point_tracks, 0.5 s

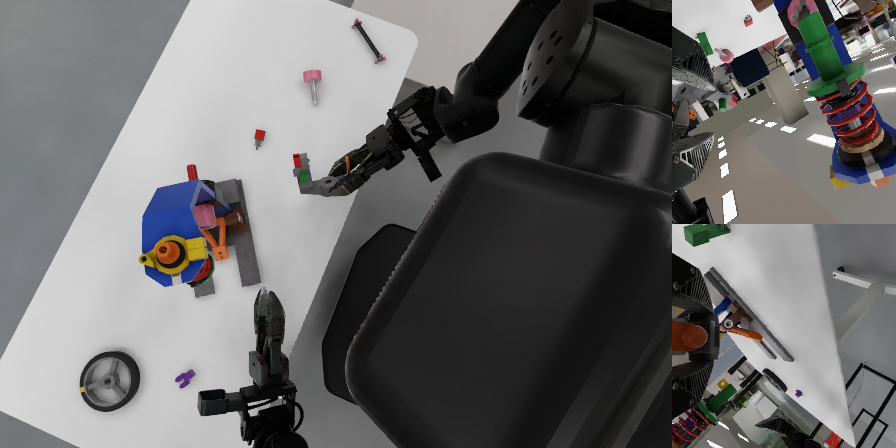R -14 -79 872, -79 54 29, 11 59 -80, 42. L -126 130 781, 2 -100 -3, 47 4 -88, 42. Camera 958, 0 -18 -98
0: (376.3, 152.7, 0.837)
1: (328.1, 178.9, 0.897)
2: (331.1, 194.3, 0.847)
10: (268.3, 356.0, 0.785)
11: (274.5, 296.0, 0.754)
12: (263.7, 290.0, 0.808)

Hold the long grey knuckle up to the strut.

0: (359.8, 174.2, 0.835)
1: (313.1, 210.1, 0.854)
2: (315.0, 213.9, 0.836)
10: (268.1, 356.0, 0.785)
11: (274.5, 296.1, 0.753)
12: (263.5, 289.9, 0.809)
